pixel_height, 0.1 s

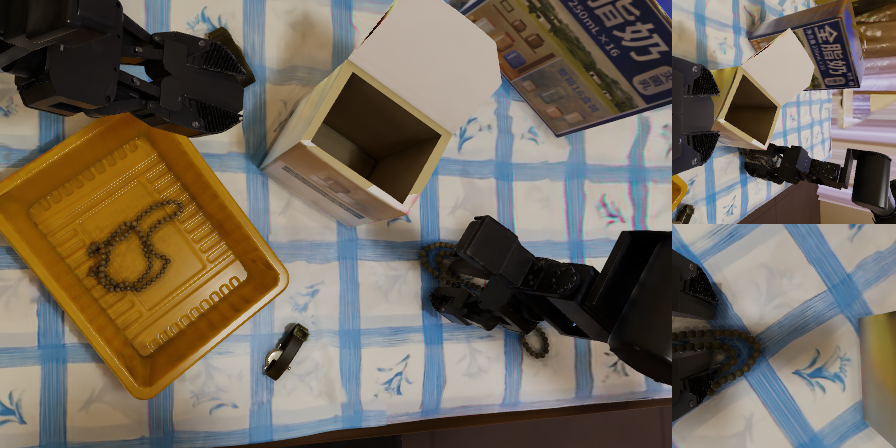R 428 838 -9, -15 98 9, 55 0 84, 29. L 89 575 147, 89 46 -5, -5 -1 -100, 0. Camera 852, 31 95 7, 95 -31 0

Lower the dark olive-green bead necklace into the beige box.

R451279014500500500499 L227096277500500500500
